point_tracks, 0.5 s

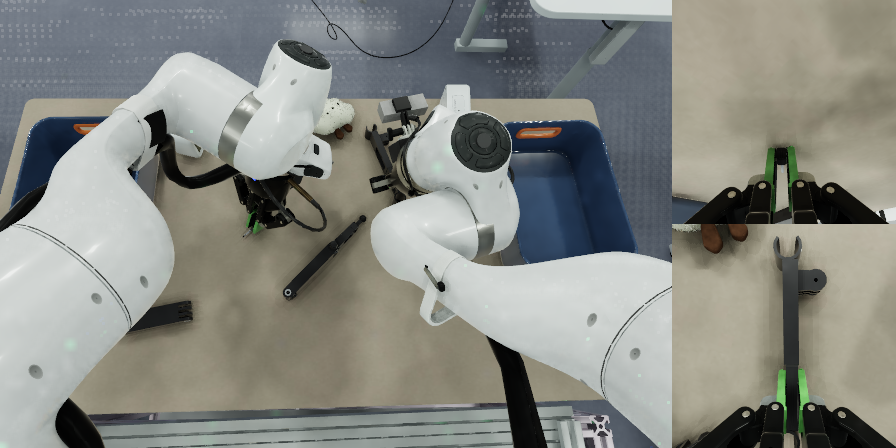R 111 -84 773, -14 -2 99, 95 -28 13, 12. L -148 -2 738, -33 57 75, 71 67 -21, 12. Camera 717, 3 -33 -94
0: (414.5, 173.8, 0.654)
1: (386.0, 182.5, 0.771)
2: (401.3, 178.2, 0.775)
10: (268.6, 180.3, 0.648)
11: (261.6, 228.9, 0.735)
12: (249.9, 217.2, 0.741)

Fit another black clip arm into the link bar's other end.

0: (419.7, 149.1, 0.541)
1: (384.6, 169.1, 0.656)
2: (394.5, 163.3, 0.660)
10: (241.9, 175.7, 0.598)
11: (238.9, 226.1, 0.688)
12: (232.1, 218.1, 0.693)
